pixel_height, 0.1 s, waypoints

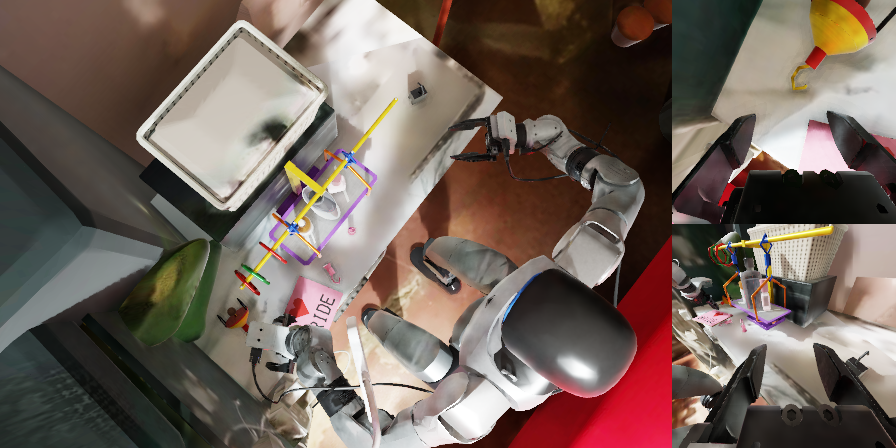R 235 1043 303, -98 18 -6, -6 2 100, 50. L -125 1151 -90, -51 86 -8, 17 19 97, 75. Camera 1170, 0 99 14, 100 0 0

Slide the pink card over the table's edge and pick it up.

R454143127500500500501 L280347013499498497499
